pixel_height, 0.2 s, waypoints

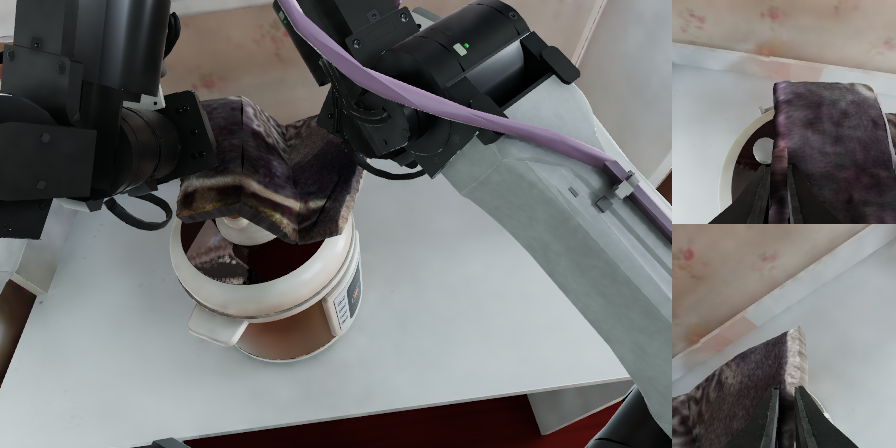R 21 296 359, 2 63 77, 88 35 -31, 9. L -190 276 313, -15 64 75, 97 -5 24, 9. Camera 691, -7 81 58, 100 9 0

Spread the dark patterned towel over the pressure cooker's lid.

R347125383497505497491 L147140418502506499491
